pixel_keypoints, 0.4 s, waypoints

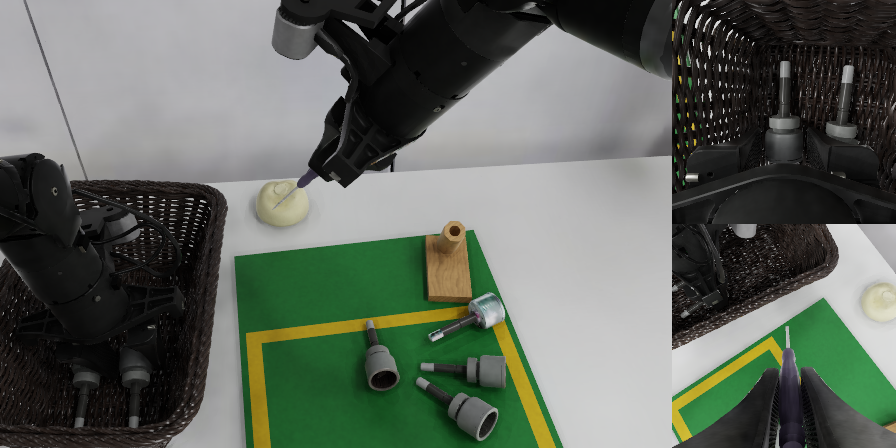R -4 -51 518, -52 40 75, 42 -65 64, 10. L -192 128 650, 20 67 71, -98 20 8, 40. Camera 583, 0 -71 -71

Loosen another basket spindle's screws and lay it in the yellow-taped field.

R593263500489411506500388494 L241585500290703497310697503
